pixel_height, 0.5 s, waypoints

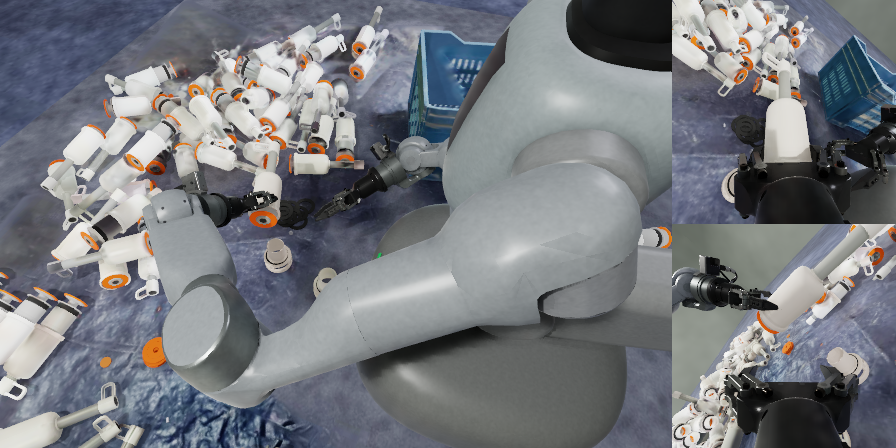R -48 800 596, -85 30 -44, -9 73 67, 96. L -172 760 613, 39 66 64, 87 -50 -1, 65. Camera 1028, 0 81 58, 100 0 0

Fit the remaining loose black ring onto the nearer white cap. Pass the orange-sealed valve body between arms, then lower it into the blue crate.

R310200265451557499499 L266203268500500500485
